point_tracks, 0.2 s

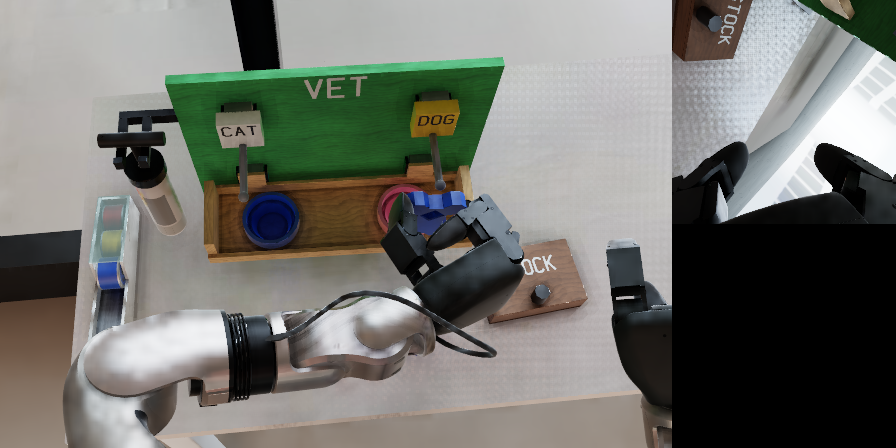R 269 39 638, 8 -62 78, -53 -69 -49, 50, tips -14 52 130, -15 111 127, -47 42 59. L 100 -12 636, -14 -80 59, 96 3 26, 59, tips 13 43 126, 9 105 132, 45 42 55. Camera 776, 0 -44 -90
0: (672.6, 370.9, 0.544)
1: (645.9, 292.1, 0.655)
2: (620.6, 241.1, 0.621)
3: (-0.014, 0.052, 0.130)
4: (-0.015, 0.111, 0.127)
5: (-0.047, 0.042, 0.059)
10: (480.7, 327.7, 0.566)
11: (486.2, 211.7, 0.647)
12: (405.8, 208.6, 0.626)
13: (0.013, 0.043, 0.126)
14: (0.009, 0.105, 0.132)
15: (0.045, 0.042, 0.055)

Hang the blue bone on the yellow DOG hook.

0: (672.9, 370.6, 0.544)
1: (645.8, 291.4, 0.655)
2: (621.1, 241.5, 0.621)
10: (482.8, 326.0, 0.564)
11: (476.6, 209.4, 0.642)
12: (419.4, 207.4, 0.628)
13: (0.013, 0.042, 0.126)
14: (0.009, 0.106, 0.132)
